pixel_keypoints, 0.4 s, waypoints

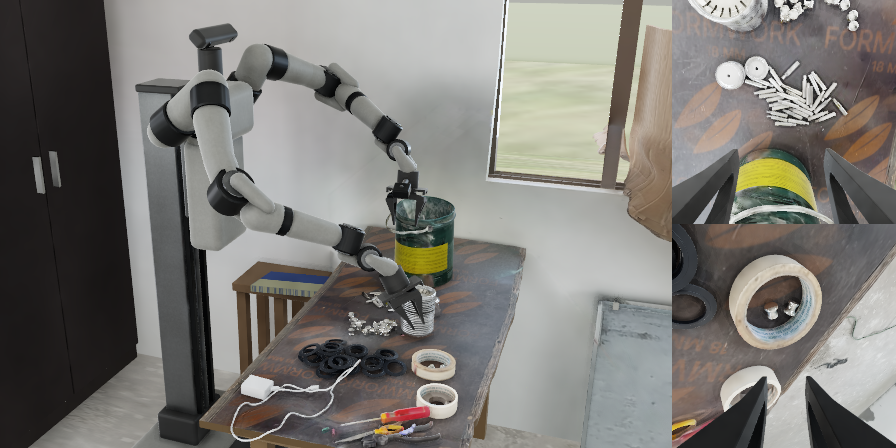R 184 224 1724, 46 87 16, 88 -48 7, 24. L 183 -7 2002, -5 99 15, -97 -9 24, 55. Camera 924, 0 -94 -34

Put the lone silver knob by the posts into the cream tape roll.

R547568496560645495579629496 L571429499554493500584498499
